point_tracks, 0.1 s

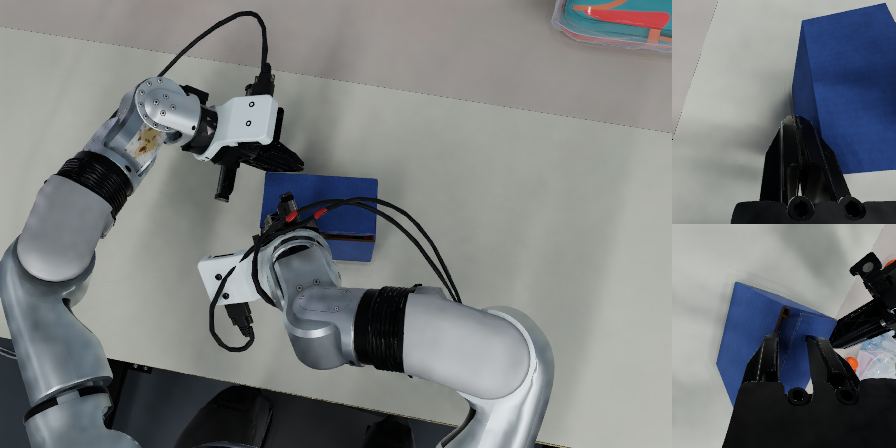R -58 3 796, -19 -29 94, -28 -90 -33, 19. L -47 -67 838, 80 26 55, -13 96 -27, 0. Camera 899, 0 -25 -97
0: (296.2, 265.5, 0.683)
1: (286.2, 243.2, 0.802)
2: (274.9, 209.9, 0.789)
10: (196.8, 128.1, 0.772)
11: (292.6, 172.1, 0.836)
12: (295.2, 155.2, 0.841)

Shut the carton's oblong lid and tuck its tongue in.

0: (297.9, 274.6, 0.677)
1: (288.4, 251.7, 0.796)
2: (278.5, 221.7, 0.786)
10: (197.1, 127.2, 0.772)
11: (292.8, 171.9, 0.835)
12: (295.5, 155.1, 0.840)
